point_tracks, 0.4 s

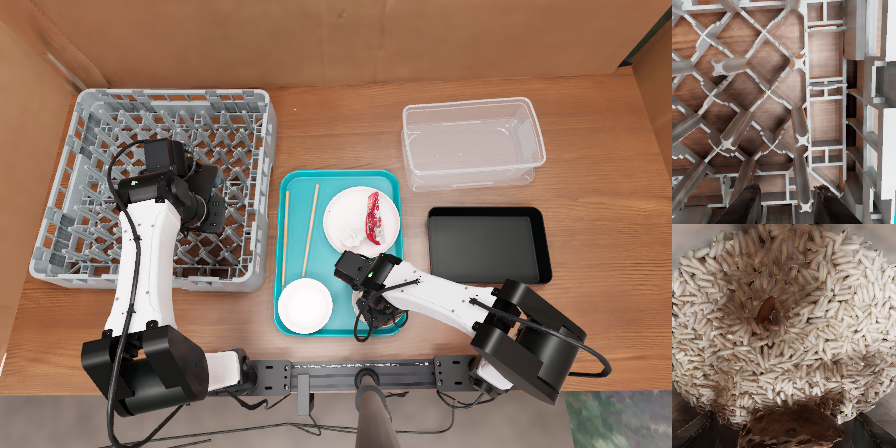R 108 195 860, 10 45 89, 88 -46 13, 53. L -253 -9 792, 5 14 99, 100 8 -6, 24. Camera 914, -3 -32 -95
0: (385.3, 296.5, 0.754)
1: (370.5, 319.9, 0.856)
2: (398.9, 303.7, 0.865)
10: (187.0, 209.1, 0.673)
11: (222.7, 220.6, 0.790)
12: (201.6, 218.9, 0.793)

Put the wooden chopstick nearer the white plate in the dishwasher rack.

0: (385.3, 296.5, 0.754)
1: (370.8, 319.8, 0.856)
2: (398.7, 303.8, 0.865)
10: (217.7, 218.5, 0.676)
11: (249.5, 225.6, 0.793)
12: (228.6, 224.2, 0.796)
